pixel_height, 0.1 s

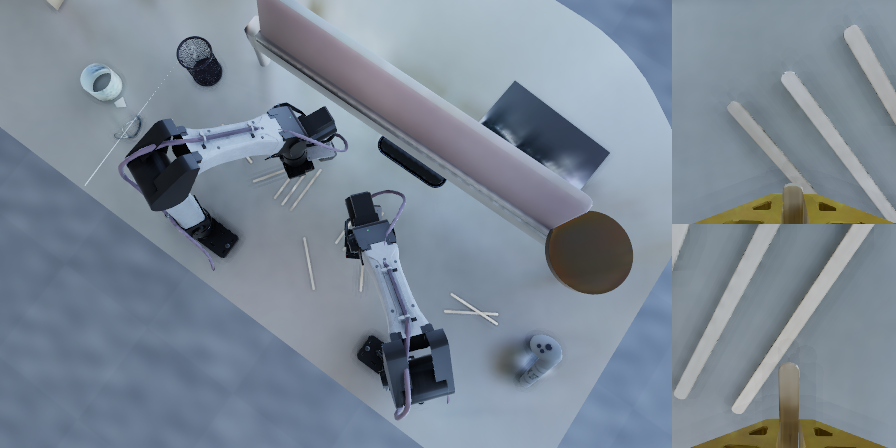R 67 920 49, 0 100 -2, 100 0 -8, 5. L -104 920 263, -3 100 -1, 35 0 -94, 5. Camera 964, -1 99 12, 100 1 0

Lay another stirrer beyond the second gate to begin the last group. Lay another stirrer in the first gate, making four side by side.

R379245056502522501495 L311166053501471497495
